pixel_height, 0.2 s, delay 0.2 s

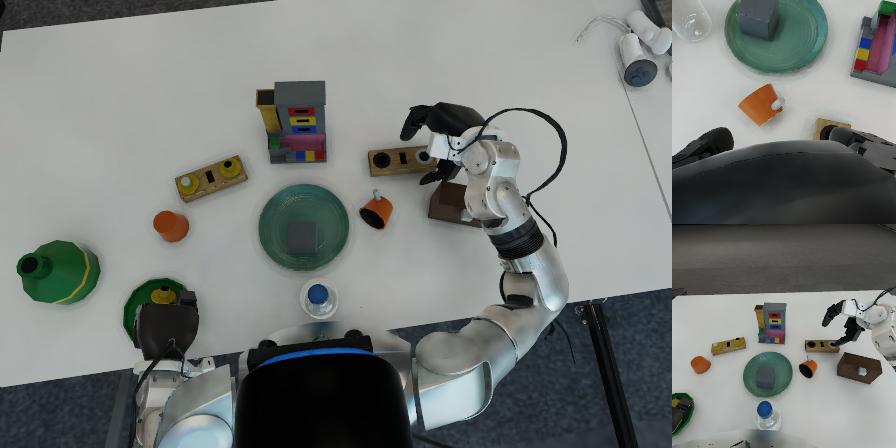R 129 565 285, -55 82 -18, -31 1 95, 71, tips -28 40 122, -28 126 123, -53 48 55. L -291 690 27, -32 94 12, 33 0 94, 28, tips 25 63 121, 28 107 118, 58 47 55. Camera 725, 0 96 29, 100 0 0

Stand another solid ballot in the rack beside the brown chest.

R414157160500500500507t500500500i500500500 L174321028500500500504t500501500i500500500
